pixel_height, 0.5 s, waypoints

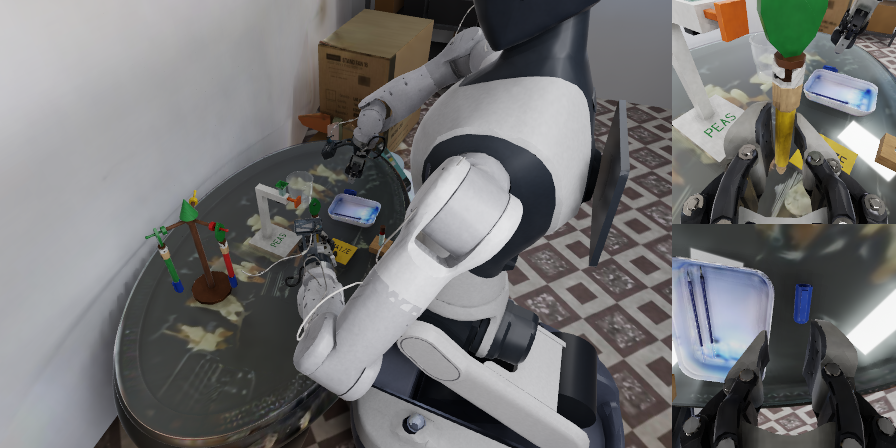R 53 873 1138, -24 97 3, 20 2 98, 29. L -56 804 817, -9 4 99, 99 -6 10, 15. Camera 958, 0 69 72, 100 0 0

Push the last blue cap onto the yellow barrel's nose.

R353186039501505496499 L315231154500500500485
